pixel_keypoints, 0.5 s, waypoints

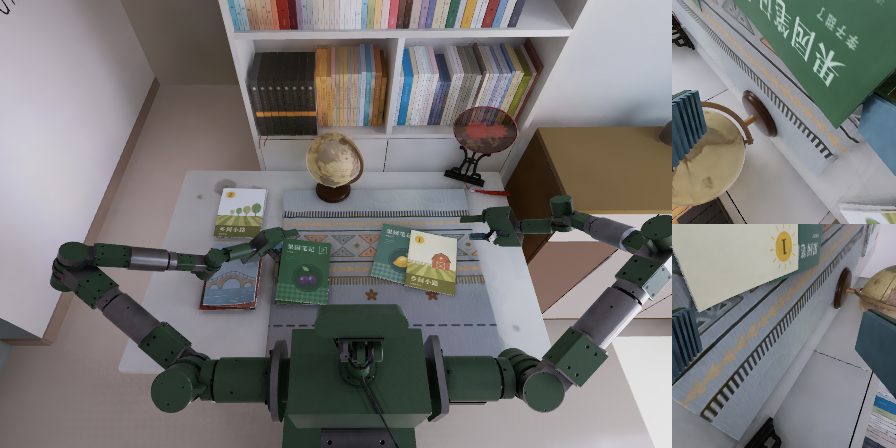R 450 14 1296, -74 3 67, -55 -61 -58, 86. L -167 52 1304, 61 -15 78, -64 49 59, 86. Camera 1191, -1 -56 -83

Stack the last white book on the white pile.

R666497485640518487625513486 L408519460427520461443506479
